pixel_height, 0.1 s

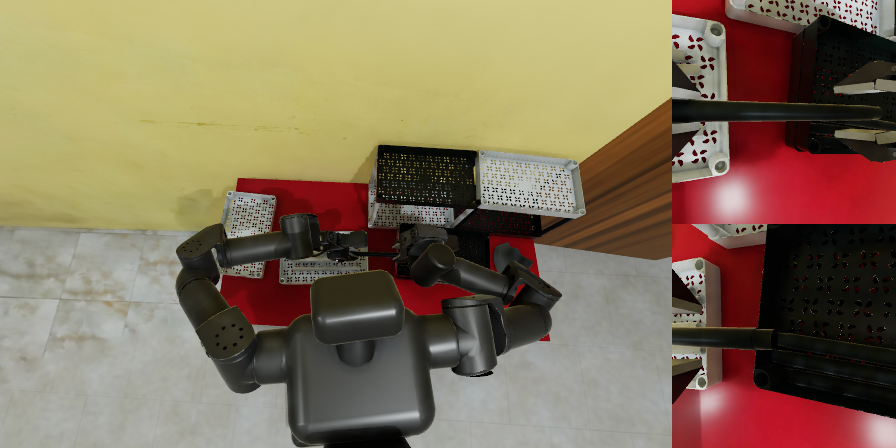R 191 1123 264, -27 96 -1, 0 -1 -100, 34. L 44 1149 268, 53 85 -2, -4 -1 -100, 17. Camera 1290, -1 95 31, 100 1 0

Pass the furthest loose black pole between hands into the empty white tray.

R399252174500500500501 L353254141500500500483
